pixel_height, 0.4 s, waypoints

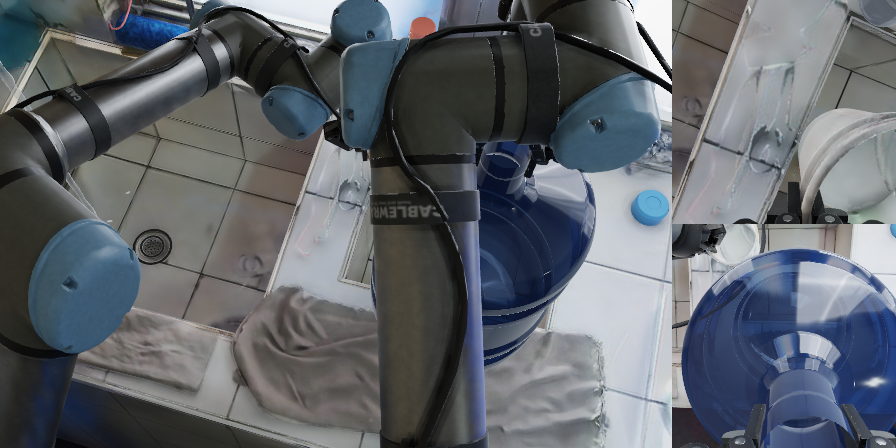R 177 762 446, 0 100 0, 97 0 -25, 51. L 50 1129 676, 7 100 1, 99 -7 12, 8. Camera 1452, 0 90 44, 100 0 0

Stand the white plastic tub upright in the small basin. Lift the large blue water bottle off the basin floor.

R484248675500501500460 L430180283499544500492
